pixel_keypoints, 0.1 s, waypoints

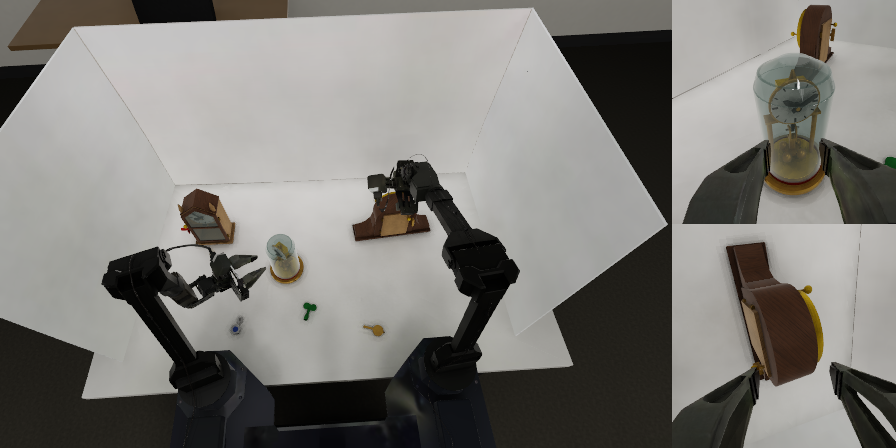R 188 -81 1070, -7 22 97, -4 -97 22, 56. L -229 119 1063, 78 -37 51, 60 68 -42, 39. Camera 1092, -2 -53 -85

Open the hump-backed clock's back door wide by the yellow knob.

R573461484558480497558447479 L386589499429573498418547501
